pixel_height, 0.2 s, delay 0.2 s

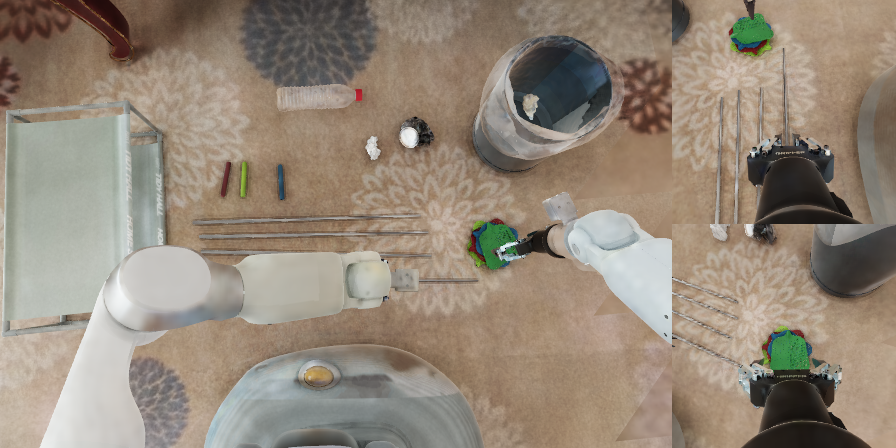R 431 990 95, -12 99 6, 92 9 39, 100. L 133 1016 7, 26 97 0, 0 0 -100, 21. Camera 1063, 1 99 14, 100 -1 0

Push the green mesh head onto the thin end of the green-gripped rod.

R507242064501499500501 L385280038500500500499
